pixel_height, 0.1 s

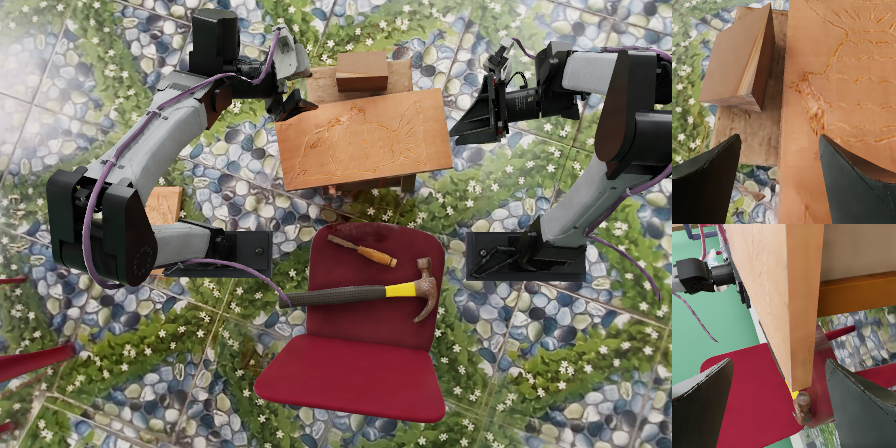R 180 824 230, -94 35 -3, 35 94 0, 68. L -102 747 296, 87 47 16, 17 2 -98, 58. Camera 1219, -7 100 7, 100 7 0

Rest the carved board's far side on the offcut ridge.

R459132396499500501501 L294094484479491492502
